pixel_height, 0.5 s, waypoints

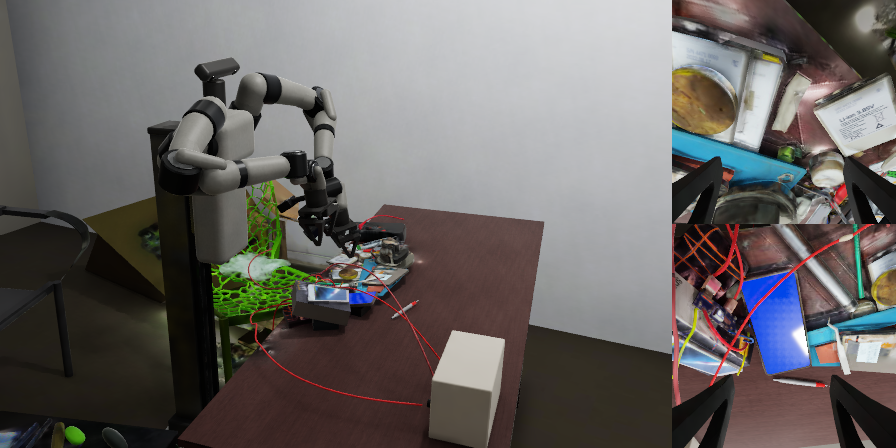R -34 628 1626, 15 99 0, 41 -6 91, 61. L 28 748 1836, 17 98 11, -37 -4 93, 76. Camera 823, 0 34 94, 100 0 0

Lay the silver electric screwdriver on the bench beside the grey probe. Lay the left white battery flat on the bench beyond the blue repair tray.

R327251137495451485482 L343242077506450488505
